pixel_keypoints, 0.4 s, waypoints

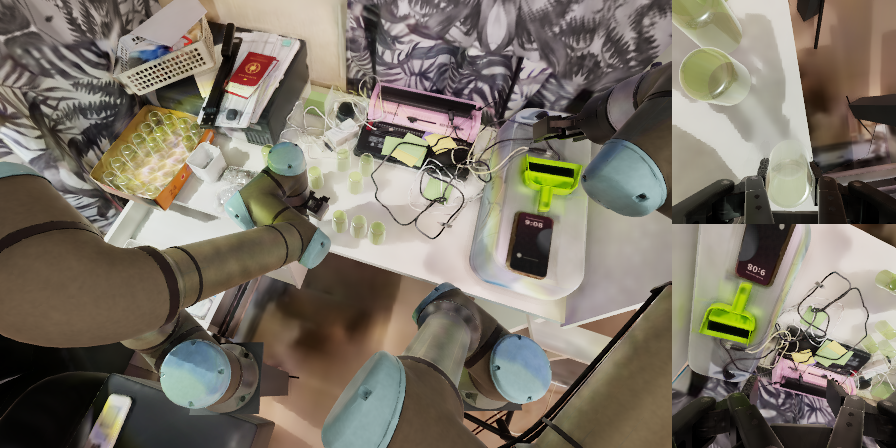R 397 -159 630, 2 -4 100, -100 4 2, 67. L -99 0 992, 1 44 90, -49 79 -38, 38. Camera 937, -2 -43 -90

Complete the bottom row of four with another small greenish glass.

R769343500741367500697370500 L476446476477484486480475472
